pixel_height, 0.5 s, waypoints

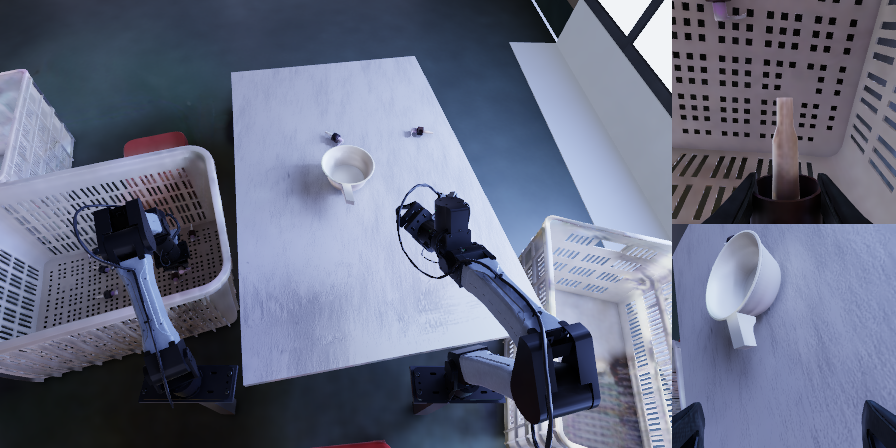R 199 754 516, -29 56 78, 71 67 -21, 77. L -492 1102 554, 1 100 3, 92 -2 39, 29. Camera 1344, 2 83 55, 100 -2 0

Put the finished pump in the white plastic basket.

R368209527515510582499 L195289068502498504494
